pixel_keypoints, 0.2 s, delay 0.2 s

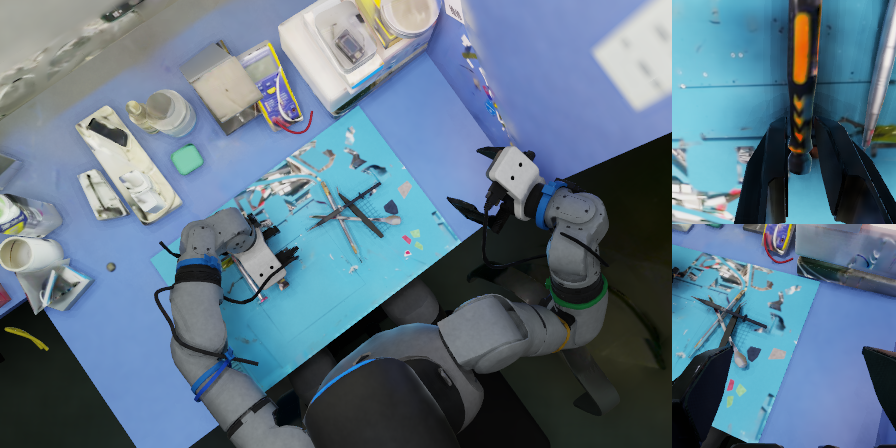R 195 -69 800, -69 -36 63, 54 -83 11, 82. L -136 44 959, 12 23 97, -81 58 -3, 16. Camera 984, 0 -8 -100

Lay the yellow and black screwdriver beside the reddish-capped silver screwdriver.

R708471500 L403517505419543505427533504
